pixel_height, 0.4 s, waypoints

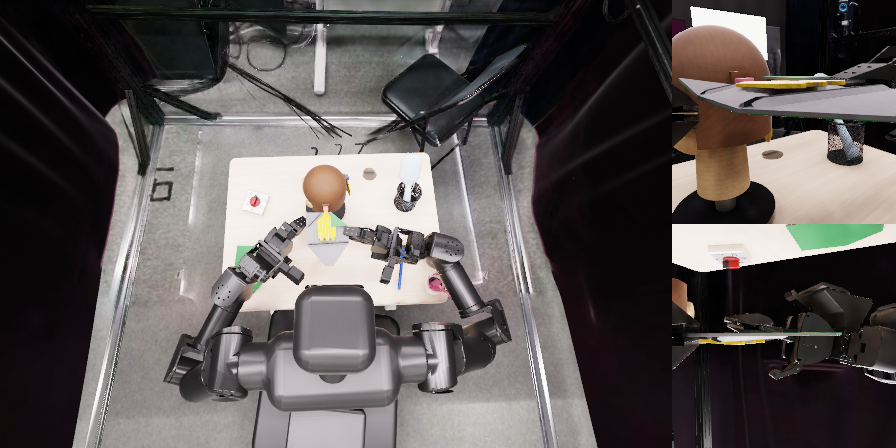R 47 1068 352, -97 0 25, 0 -100 1, 2. L -95 1082 393, 63 21 75, -14 98 -16, 0. Camera 1270, 1 94 33, 100 -1 0

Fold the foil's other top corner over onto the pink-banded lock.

R347233201500499499498 L306216229490501508500
